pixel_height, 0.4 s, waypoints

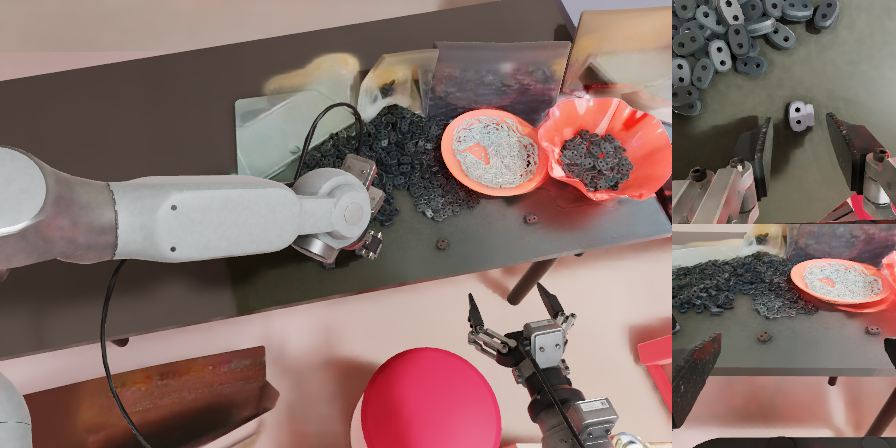R 217 736 260, -14 32 94, 99 -2 16, 100. L 8 830 371, 11 97 23, 90 1 -44, 35. Camera 855, -3 89 45, 100 4 0

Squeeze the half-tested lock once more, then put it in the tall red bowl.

R456270105475461492470 L315242078500501500501
